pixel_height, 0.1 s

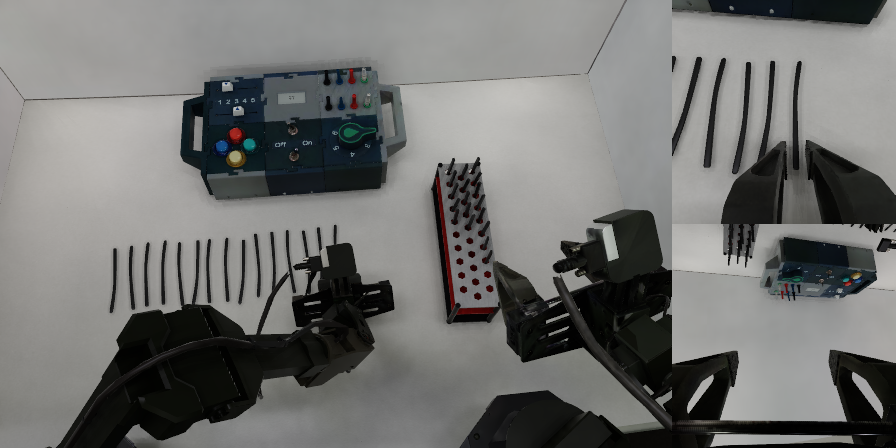R 188 545 218, -30 57 77, -95 -6 -32, 71. L -15 902 336, -10 67 73, 99 -1 14, 13. Camera 931, -2 90 43, 100 2 0

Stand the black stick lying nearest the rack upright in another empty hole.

R535263386 L339280027500501501501
